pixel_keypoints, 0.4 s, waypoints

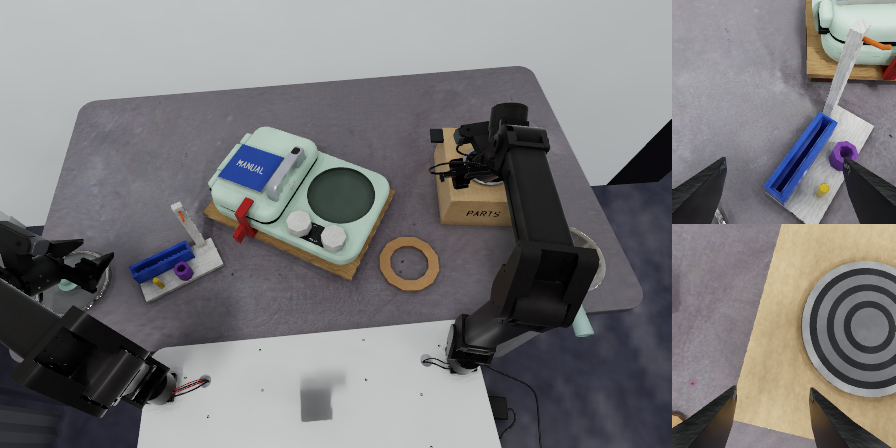R 288 -103 865, -4 7 100, 98 -18 5, 44. L -454 51 745, 32 -32 89, 92 34 -20, 71. Camera 865, -1 -50 -87

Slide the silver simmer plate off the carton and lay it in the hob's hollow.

R668388511629408512661405509 L195583500279554499239527501
